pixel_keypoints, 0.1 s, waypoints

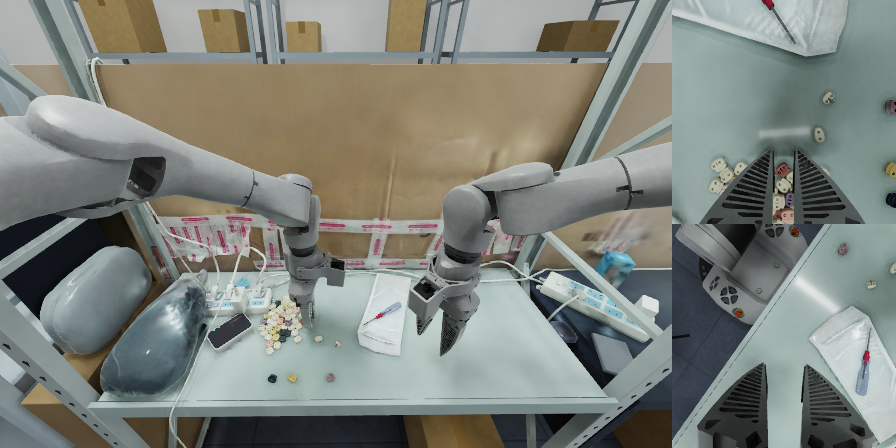R 211 250 590, 0 84 54, -57 -45 69, 50. L -71 256 728, 0 84 54, -7 54 -84, 25. Base. Camera 629, 0 -84 -55

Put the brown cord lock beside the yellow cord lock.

R608615500611692496583652504 L467596501468656497472631506 B500500500
